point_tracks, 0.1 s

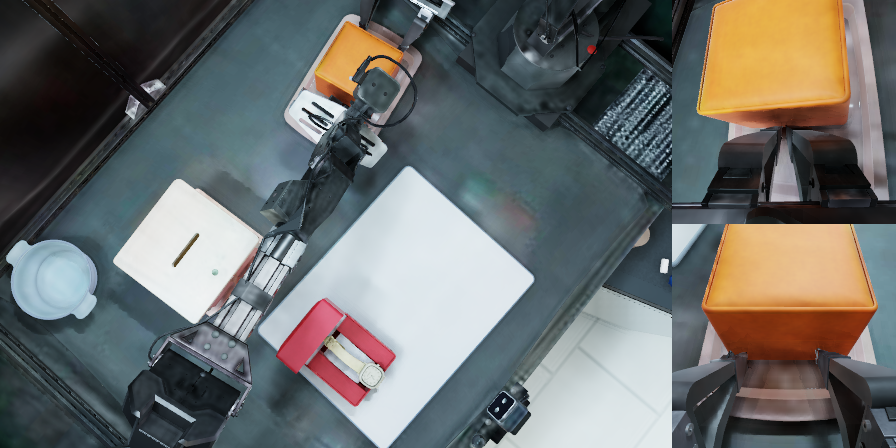R 70 -292 850, -41 77 50, -86 -50 6, 48. L 3 -190 841, 8 -60 80, 81 50 30, 2. Camera 848, 0 -10 -100
0: (415.0, -30.5, 0.791)
1: (397.6, 54.1, 0.848)
2: (361.0, 33.9, 0.852)
10: (331.8, 140.7, 0.745)
11: (343.5, 109.4, 0.844)
12: (332.5, 101.7, 0.838)

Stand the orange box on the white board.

0: (414.0, -26.9, 0.789)
1: (397.1, 57.9, 0.846)
2: (359.9, 37.4, 0.851)
10: (336.3, 139.4, 0.748)
11: (348.4, 107.9, 0.846)
12: (337.2, 100.0, 0.840)
